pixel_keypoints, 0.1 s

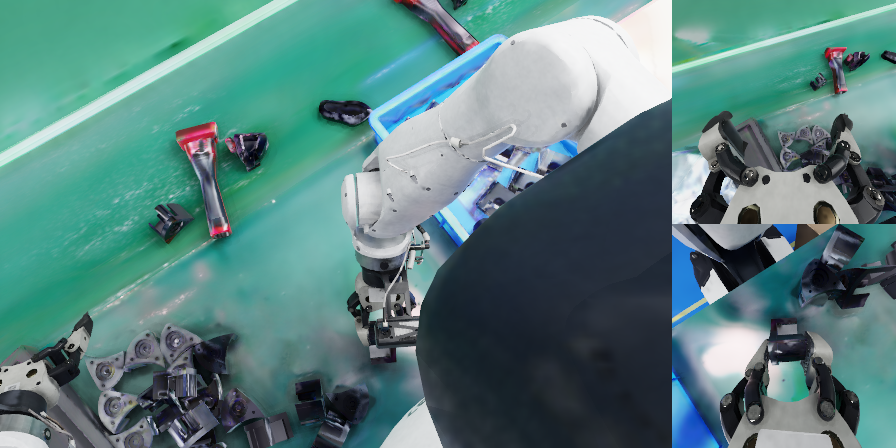R 72 175 925, 4 86 50, -100 7 -3, 43. L -375 136 734, -24 -57 78, 95 -30 7, 120. Camera 992, 0 -30 -95

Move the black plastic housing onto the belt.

R560518489553616489540613492
